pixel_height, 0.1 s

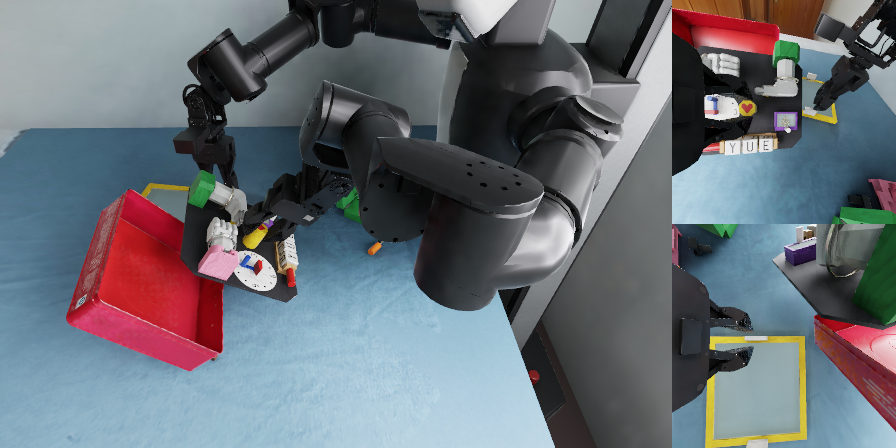R -275 649 765, -3 98 -18, -99 0 14, 27. L -151 557 566, -62 76 20, 79 60 13, 28. Camera 724, 0 68 73, 100 0 0

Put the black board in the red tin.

R221203076500500500501 L250235174499499507472
